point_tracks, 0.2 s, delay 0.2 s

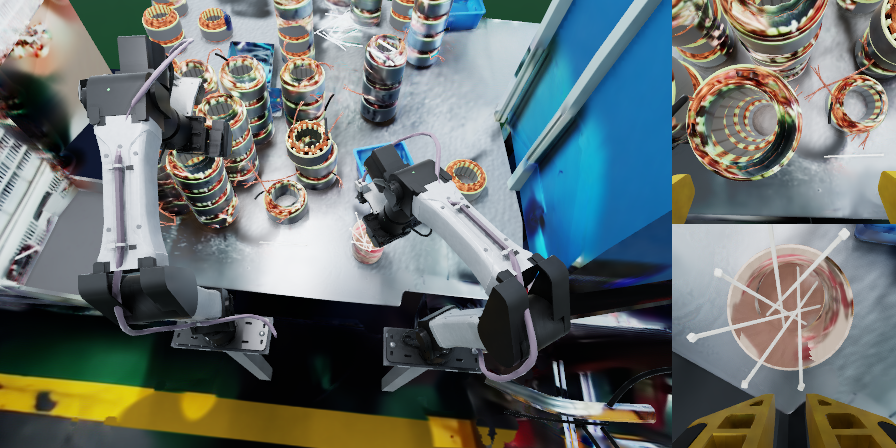R 99 25 822, -12 37 92, 87 -41 28, 14. L -264 -152 715, 1 1 100, 100 7 -1, 94. Camera 878, 2 -48 -88
0: (397.0, 213.3, 0.711)
1: (375.5, 238.9, 0.817)
2: (388.9, 232.2, 0.827)
10: (165.6, 125.2, 0.595)
11: (225.1, 144.6, 0.714)
12: (164.4, 140.2, 0.715)

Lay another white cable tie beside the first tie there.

0: (399.6, 215.3, 0.709)
1: (378.8, 239.7, 0.816)
2: (392.2, 233.1, 0.824)
10: (165.6, 125.1, 0.595)
11: (225.1, 144.6, 0.714)
12: (164.4, 140.2, 0.715)
